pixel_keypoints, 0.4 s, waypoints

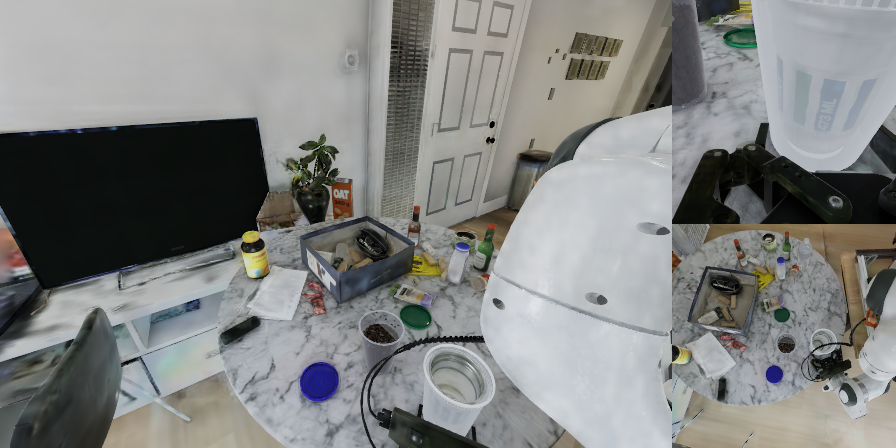R 211 375 516, 40 -5 91, 91 17 -39, 89. Camera 586, -2 -89 -45

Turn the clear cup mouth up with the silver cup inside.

R607877459580783469642823466
